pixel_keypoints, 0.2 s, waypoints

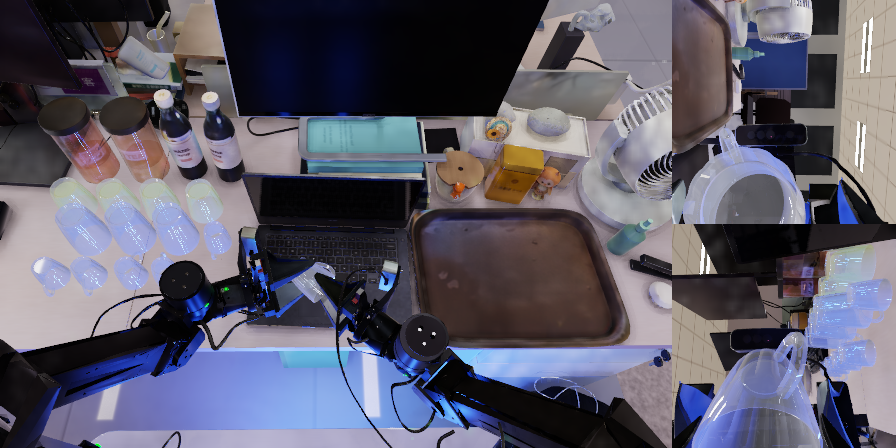R -23 100 709, -77 -54 33, -1 53 85, 53. L -46 82 714, 95 -25 19, 3 -52 -85, 74. Camera 847, 2 -51 -86

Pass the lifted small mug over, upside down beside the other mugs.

R545665498485587524486599474 L398609502472572548472580461
